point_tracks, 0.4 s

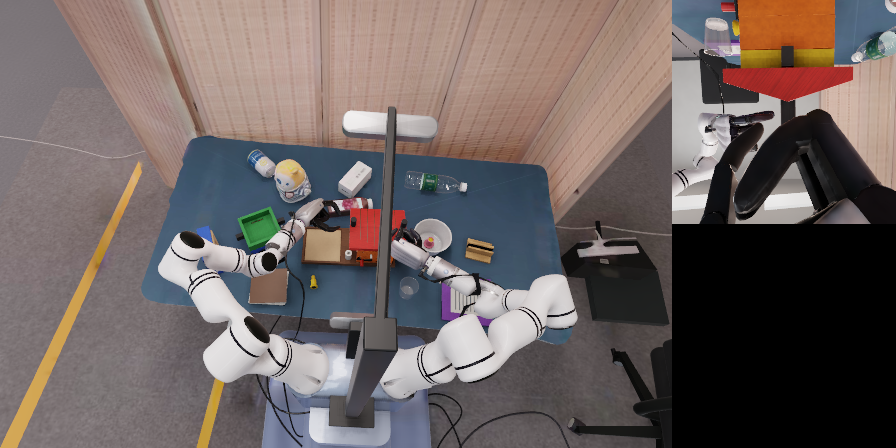R 204 21 1245, 4 -52 85, -100 -4 2, 36, tips -18 90 125, -33 120 148, -32 73 91, -46 74 76, -62 80 65. L 6 -10 1274, 96 18 22, 6 -88 48, 39, tips 18 88 122, 41 121 148, 35 74 84, 48 75 70, 64 78 60. Camera 1301, 1 -49 -87
0: (408.3, 254.3, 1.143)
1: (413.3, 231.2, 1.244)
2: (394.7, 230.5, 1.246)
3: (-0.018, 0.090, 0.125)
4: (-0.033, 0.120, 0.148)
5: (-0.032, 0.073, 0.091)
6: (-0.046, 0.074, 0.076)
7: (-0.062, 0.080, 0.065)
10: (299.8, 213.4, 1.248)
11: (338.5, 212.4, 1.288)
12: (337.5, 229.0, 1.260)
13: (0.018, 0.088, 0.122)
14: (0.041, 0.121, 0.148)
15: (0.035, 0.074, 0.084)
16: (0.048, 0.075, 0.070)
17: (0.064, 0.078, 0.060)

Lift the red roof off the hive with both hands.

0: (408.6, 249.4, 1.156)
1: (414.1, 227.5, 1.258)
2: (396.2, 226.4, 1.260)
10: (307.5, 213.0, 1.253)
11: (345.9, 212.6, 1.291)
12: (345.0, 228.3, 1.264)
